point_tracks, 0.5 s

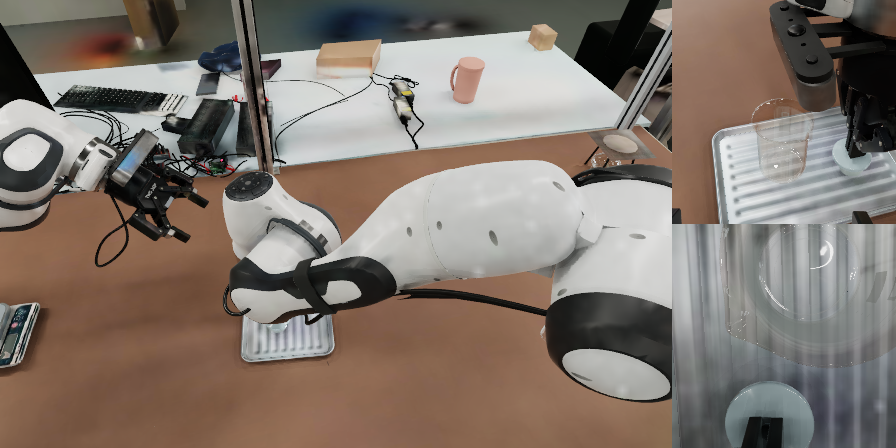R -119 183 861, 1 68 74, 100 -8 6, 9. L -268 -4 836, 78 51 36, -17 72 -67, 88. Camera 810, 0 -68 -73
0: (268.8, 280.6, 0.772)
1: (269.2, 316.0, 0.860)
2: (283.5, 314.8, 0.861)
10: (139.9, 188.5, 0.793)
11: (187.0, 242.9, 0.800)
12: (208.3, 202.9, 0.872)

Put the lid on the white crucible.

0: (268.7, 281.5, 0.776)
1: (264.0, 317.4, 0.862)
2: (287.6, 315.3, 0.865)
10: (139.8, 188.6, 0.793)
11: (187.0, 243.0, 0.800)
12: (208.2, 203.0, 0.872)
